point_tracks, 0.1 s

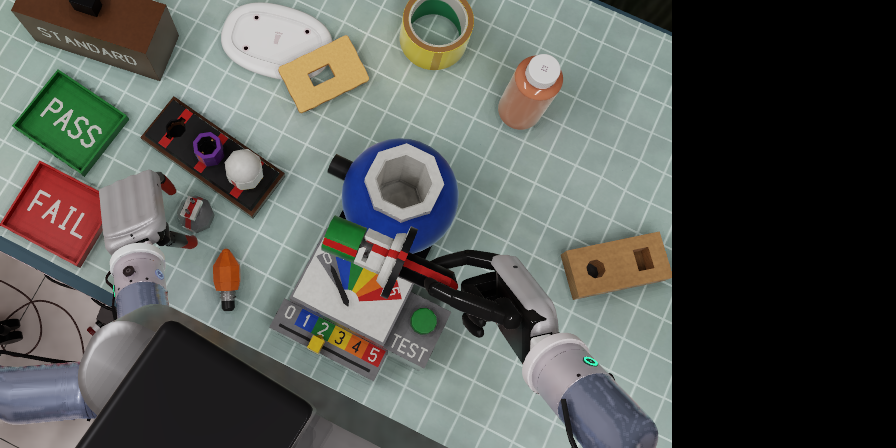R 97 51 823, -90 -42 9, 30 -45 84, 25, tips -12 73 144, -28 113 143, -27 76 81, -46 83 80, -63 89 75. L -209 -14 1091, 50 -3 87, -41 -89 20, 62, tips 14 52 146, 28 130 144, 26 80 79, 43 81 74, 61 89 69. Camera 1109, 0 -22 -98
0: (543.0, 326.5, 0.812)
1: (428.0, 286.4, 0.804)
2: (436.9, 263.7, 0.842)
3: (-0.012, 0.073, 0.144)
4: (-0.028, 0.113, 0.143)
5: (-0.027, 0.076, 0.081)
6: (-0.046, 0.083, 0.080)
7: (-0.063, 0.089, 0.075)
10: (113.1, 215.3, 0.987)
11: (167.6, 186.1, 1.100)
12: (190.6, 241.0, 1.083)
13: (0.014, 0.052, 0.146)
14: (0.028, 0.130, 0.144)
15: (0.026, 0.080, 0.079)
16: (0.043, 0.081, 0.074)
17: (0.061, 0.089, 0.069)

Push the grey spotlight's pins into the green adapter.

0: (543.1, 326.4, 0.812)
1: (430.6, 279.8, 0.814)
2: (434.6, 269.8, 0.831)
10: (113.5, 218.9, 1.003)
11: (168.8, 187.3, 1.114)
12: (192.6, 245.8, 1.095)
13: (0.014, 0.053, 0.146)
14: (0.028, 0.129, 0.144)
